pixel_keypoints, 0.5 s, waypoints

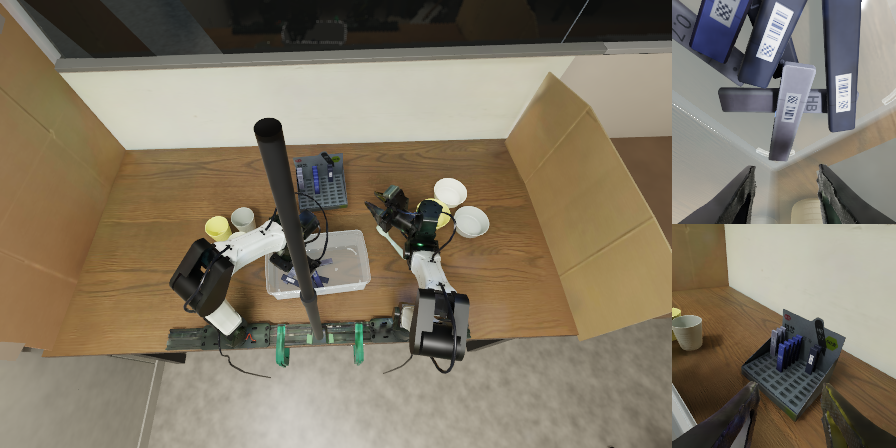R 108 -71 920, -73 -54 41, 66 -70 25, 39. L -157 118 1011, -16 39 91, -53 74 -41, 40. Camera 1007, 0 -48 -88

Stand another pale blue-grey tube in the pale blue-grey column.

R570497500529476499544453501 L457543523451567524460549519
